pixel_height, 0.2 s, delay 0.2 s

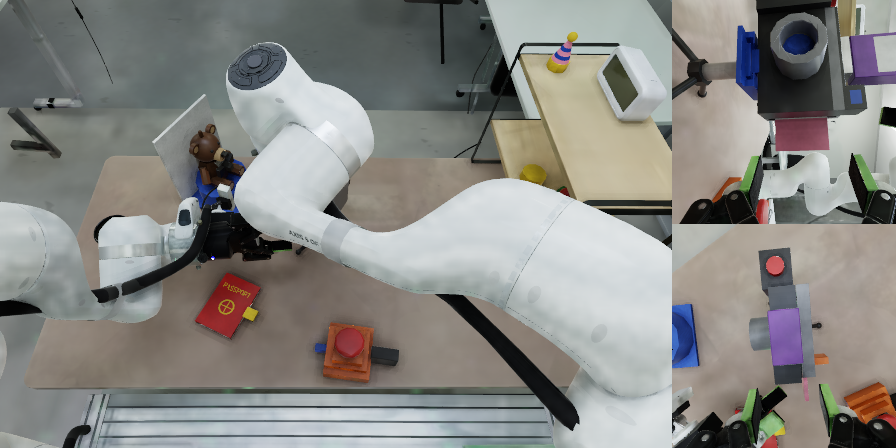R -43 620 459, 12 97 22, 88 0 -48, 56. L -82 717 426, 99 0 11, 0 -100 0, 77. Camera 879, 1 85 53, 100 -2 0

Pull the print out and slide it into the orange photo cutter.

R308196245500500500501 L297234162501501500501
